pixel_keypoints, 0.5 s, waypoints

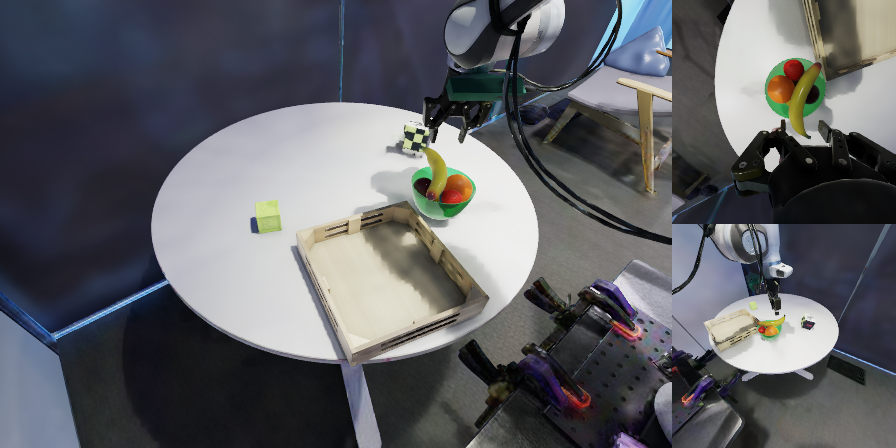R 255 -195 801, -2 68 74, -100 1 -3, 62. Camera 601, 1 -71 -70

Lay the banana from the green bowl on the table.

R614350593617413585588416581
